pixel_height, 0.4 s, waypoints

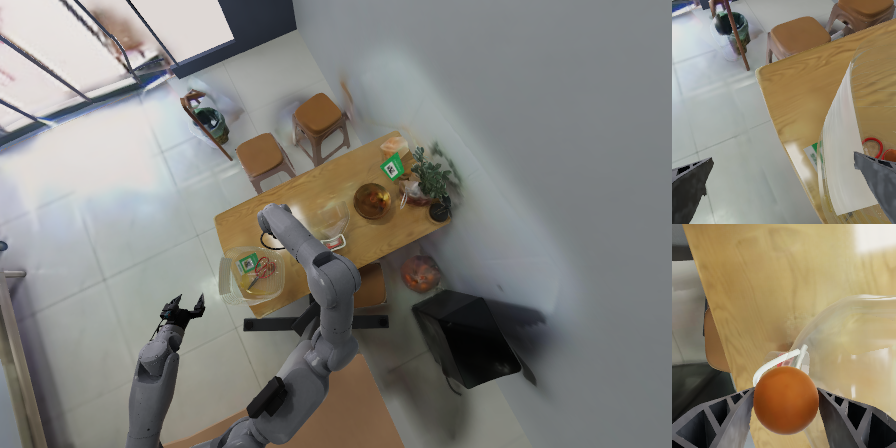R -144 1087 135, 21 97 -12, -24 17 96, 32. L -559 1067 -100, -7 73 68, 100 3 7, 81. Camera 1402, 0 98 17, 100 0 0

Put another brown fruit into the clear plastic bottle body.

R270259317491469510468 L192297335500500500501
